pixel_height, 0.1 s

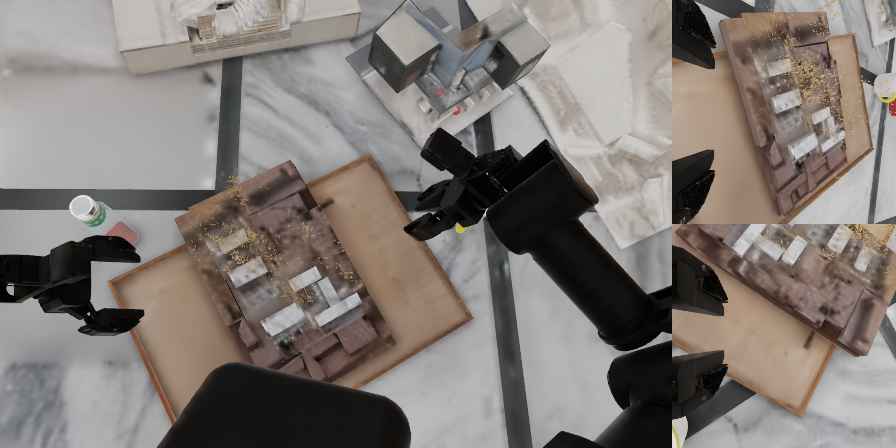R 210 866 295, -42 91 5, 44 15 88, 38. L -264 855 155, 63 77 11, 18 -1 -98, 82. Camera 1020, 7 95 30, 100 -7 0

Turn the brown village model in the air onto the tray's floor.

R400223153502485498501 L161283162499519501499
